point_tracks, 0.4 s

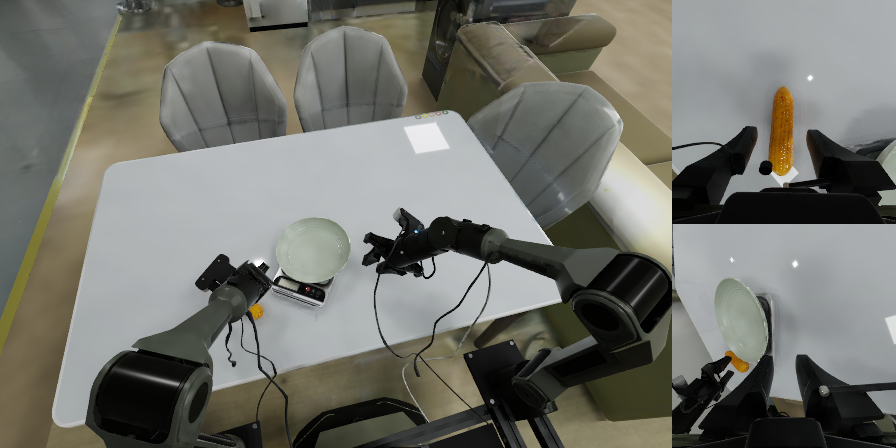R 90 93 760, -54 34 77, 79 51 33, 25. L -225 171 762, -35 31 88, 56 -68 46, 60. Camera 784, 0 -56 -83
0: (411.9, 249.6, 0.667)
1: (367.4, 259.2, 0.753)
2: (382.2, 268.4, 0.768)
10: (244.6, 290.9, 0.656)
11: (251.1, 284.2, 0.780)
12: (226.9, 311.4, 0.743)

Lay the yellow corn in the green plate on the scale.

0: (411.9, 249.6, 0.667)
1: (367.3, 259.2, 0.753)
2: (382.3, 268.5, 0.768)
10: (244.7, 296.2, 0.687)
11: (245.5, 295.8, 0.802)
12: (233.8, 309.3, 0.783)
